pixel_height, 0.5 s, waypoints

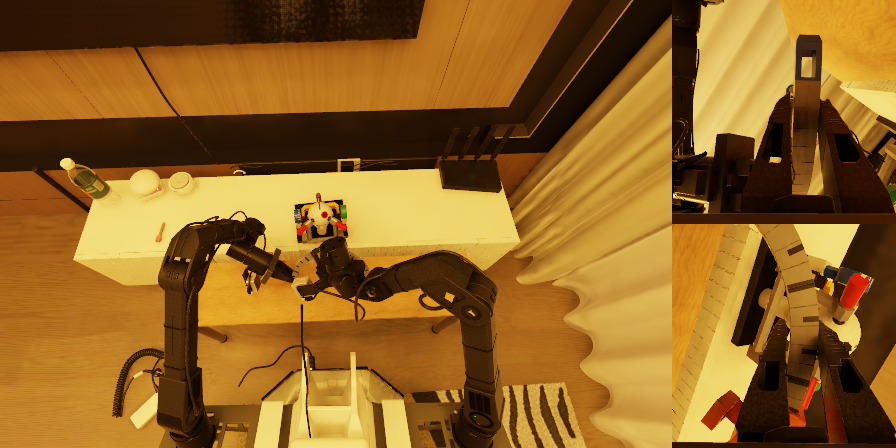R -51 817 321, -42 65 64, -39 -76 52, 17. L -120 893 283, 85 42 -32, 5 55 84, 14. Camera 982, 0 89 45, 100 0 0

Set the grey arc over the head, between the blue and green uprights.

R318255165500501500483 L295277088501500500511
